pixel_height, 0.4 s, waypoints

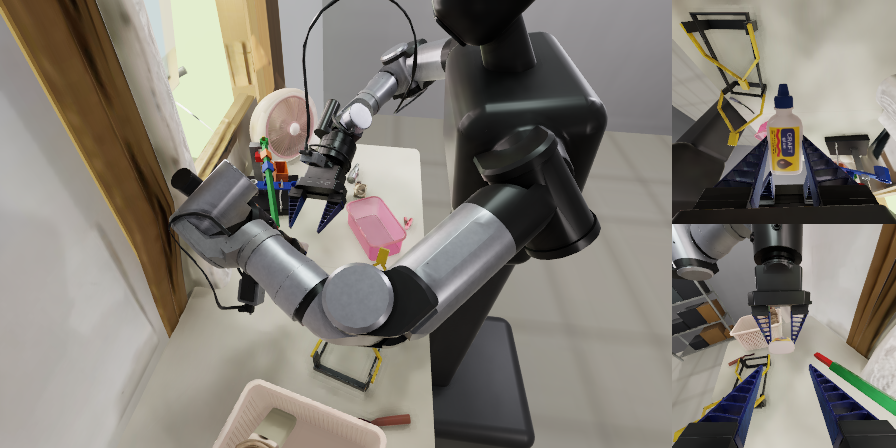R -60 597 580, -33 27 -90, -90 20 39, 68. L -82 625 496, 31 91 28, -91 20 36, 46. Camera 828, 1 71 70, 100 -1 0

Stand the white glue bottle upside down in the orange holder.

R305229233495498502501 L293264203500500500456
